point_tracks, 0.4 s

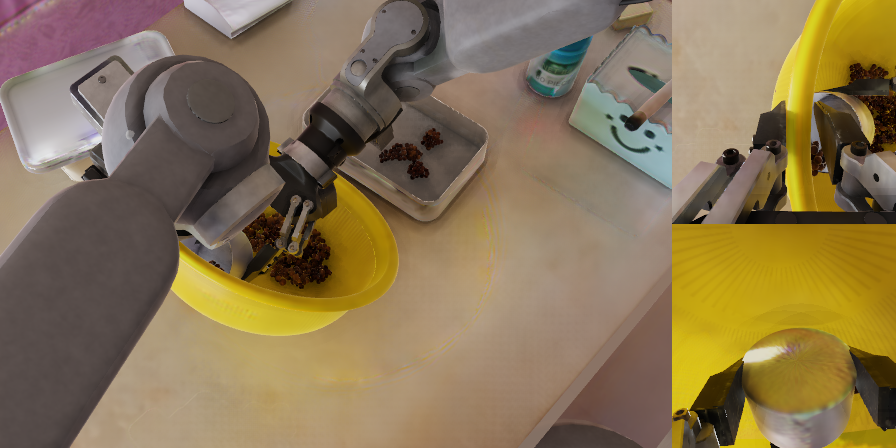R -121 40 802, -66 75 -7, 72 61 -33, 64. L -157 16 738, -25 22 94, 70 -64 33, 20. Camera 853, 0 -47 -88
0: (295.8, 175.4, 0.810)
1: (190.1, 237.3, 0.816)
2: (245.6, 289.1, 0.789)
10: (175.5, 211.5, 0.624)
11: (184.7, 227.5, 0.744)
12: (151.9, 254.9, 0.731)

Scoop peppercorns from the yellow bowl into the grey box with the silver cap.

0: (311.7, 165.1, 0.823)
1: (220.0, 237.5, 0.822)
2: (246.8, 262.5, 0.803)
10: (142.3, 266.2, 0.638)
11: (165.0, 265.0, 0.758)
12: (150.1, 280.1, 0.755)
